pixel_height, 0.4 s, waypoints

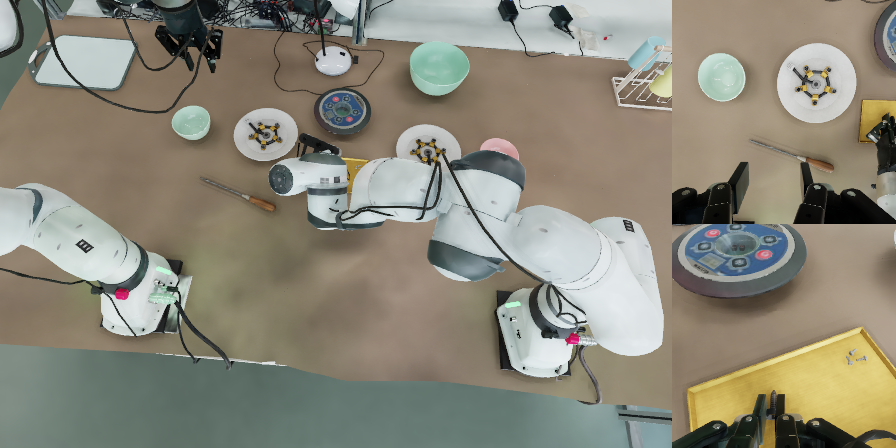R -16 1024 639, 29 76 57, 90 -1 -44, 12. L -301 660 683, 0 100 0, 100 0 -7, 46. Camera 1044, 1 92 40, 100 -1 0

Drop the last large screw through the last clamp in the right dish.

R339158072479519516488 L202066384500499500499
